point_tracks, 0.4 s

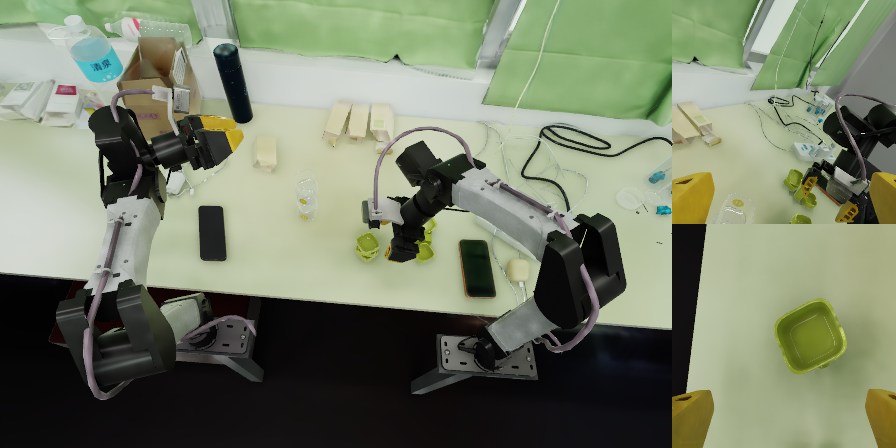R 112 30 828, -46 51 73, -6 -84 54, 79. L -186 -169 676, 90 -37 22, 38 43 -82, 79. Camera 852, 2 -48 -88
0: (421.0, 208.2, 0.741)
1: (390.0, 257.3, 0.801)
2: (384.2, 218.8, 0.855)
10: (165.2, 151.5, 0.649)
11: (236.8, 136.4, 0.636)
12: (228.2, 123.7, 0.716)

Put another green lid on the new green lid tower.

0: (437.9, 216.1, 0.731)
1: (399.7, 255.4, 0.808)
2: (409.9, 221.0, 0.856)
